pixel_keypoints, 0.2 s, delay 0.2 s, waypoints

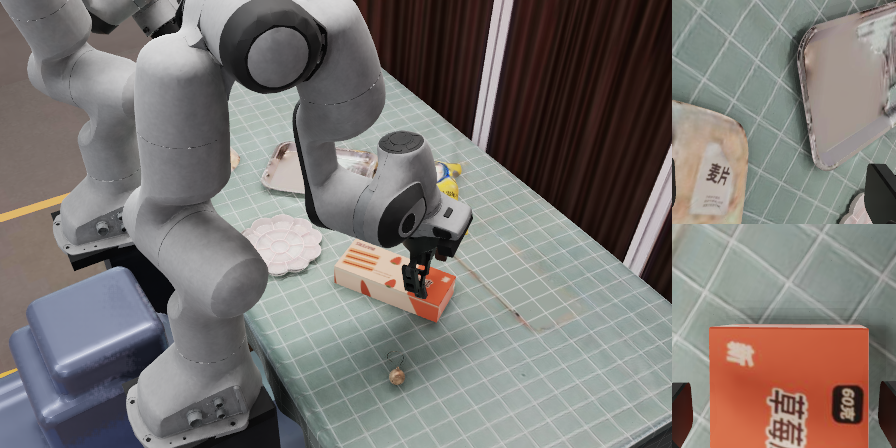R 176 95 1305, 23 67 70, -47 71 -53, 85. L -296 -320 1620, 56 77 32, 69 -21 -69, 84. Camera 1029, 0 -74 -68

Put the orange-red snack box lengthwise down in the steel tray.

R584524508605555509581622507 L339225500384279501360302498
